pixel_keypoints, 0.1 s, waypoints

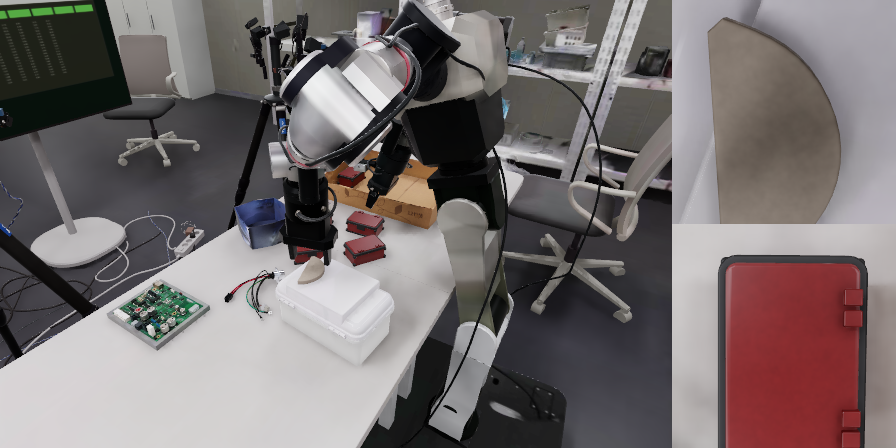R 129 -82 1283, -27 74 62, 46 -47 75, 88. L -57 72 906, 2 81 59, 96 14 -22, 68. Camera 745, 0 -85 -53

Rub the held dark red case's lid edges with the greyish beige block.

R549431522530487522544465520 L474488529494557528461549525
